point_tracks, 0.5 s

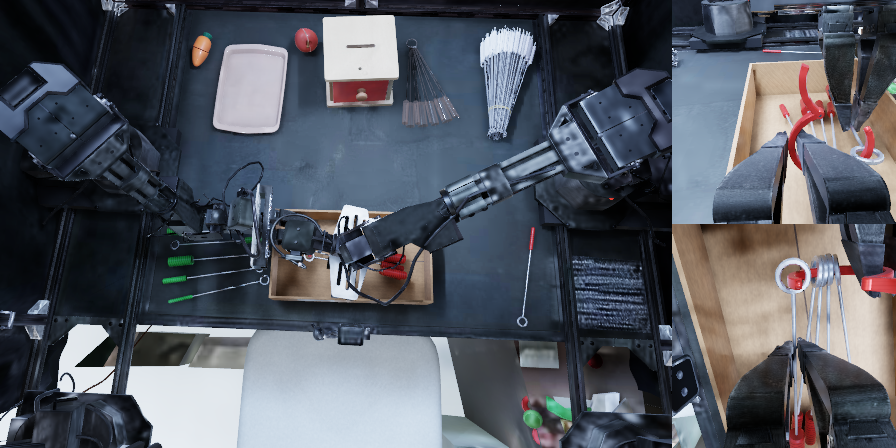R -2 67 754, -28 20 94, 15 -96 25, 1. L -42 13 757, 100 6 7, -4 97 -25, 5. Camera 831, -1 -25 -97
0: (356.0, 251.6, 0.641)
1: (333.8, 266.1, 0.752)
2: (335.6, 254.8, 0.757)
10: (247.2, 226.7, 0.748)
11: (312.6, 237.4, 0.754)
12: (313.4, 224.3, 0.760)

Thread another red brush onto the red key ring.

0: (356.0, 251.6, 0.642)
1: (333.3, 269.4, 0.750)
2: (336.1, 251.5, 0.759)
10: (247.2, 226.8, 0.748)
11: (312.7, 236.1, 0.755)
12: (313.3, 225.6, 0.760)
